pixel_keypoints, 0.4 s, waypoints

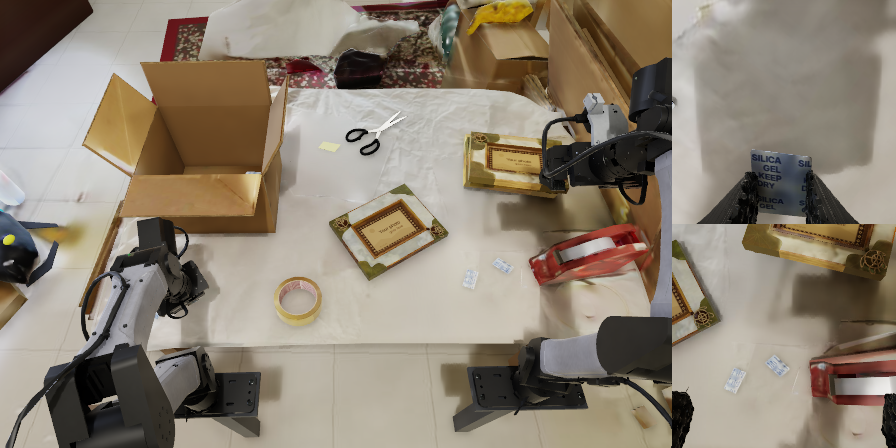R 396 -80 688, -2 11 99, 100 -3 3, 94. L -308 150 858, -8 34 94, 81 -53 26, 24. Camera 844, -1 -55 -84

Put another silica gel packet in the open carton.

R785401500 L319583384349584403335604406
